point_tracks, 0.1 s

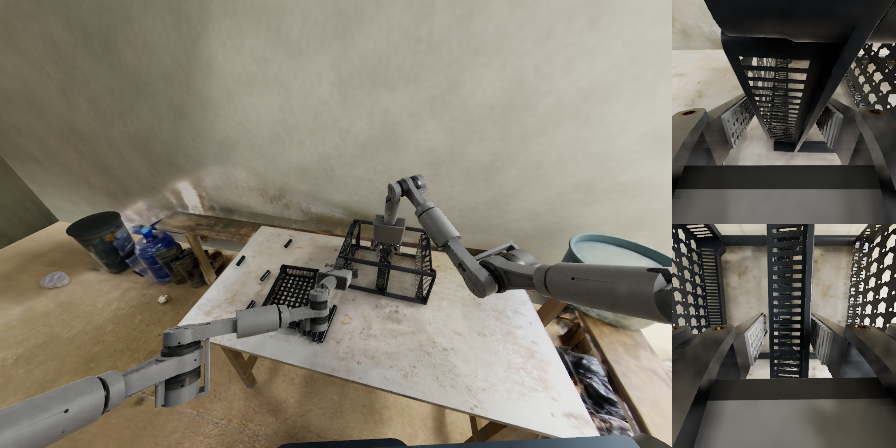R 185 115 865, 9 63 77, 96 14 -22, 40. L 32 169 887, 23 -3 97, 97 13 -23, 55. Base. Camera 748, -2 -81 -59
0: (387.6, 235.6, 0.773)
1: (376.8, 253.0, 0.872)
2: (392.9, 255.8, 0.859)
10: (337.2, 275.2, 0.770)
11: (353.7, 269.3, 0.878)
12: (334.9, 266.0, 0.896)
base: (0.000, 0.000, 0.000)

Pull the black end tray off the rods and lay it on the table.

0: (387.8, 235.6, 0.772)
1: (382.3, 253.8, 0.868)
2: (387.6, 254.8, 0.863)
10: (336.9, 274.5, 0.771)
11: (348.1, 267.9, 0.884)
12: (339.8, 266.4, 0.892)
base: (0.000, 0.000, 0.001)
